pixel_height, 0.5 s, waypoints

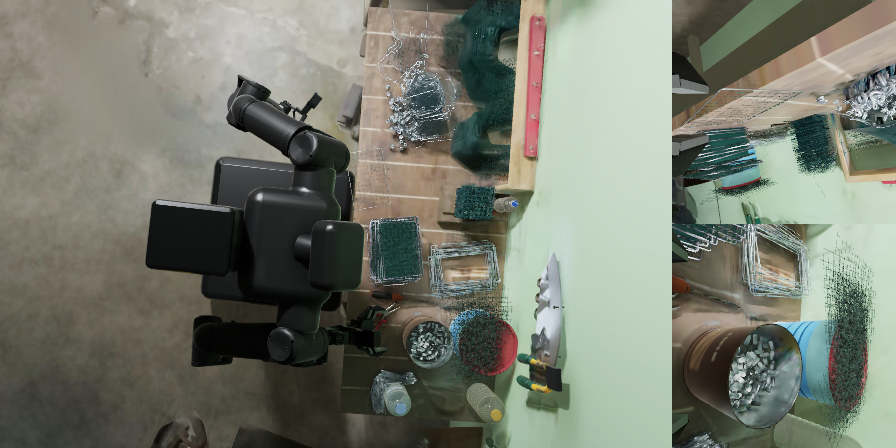R 176 1922 -309, 82 58 0, 1 -1 -100, 107. L 17 2058 234, 83 15 -54, -1 -96 -28, 35. Camera 2085, 1 100 0, 100 -1 0

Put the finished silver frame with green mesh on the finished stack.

L342158000469494500489
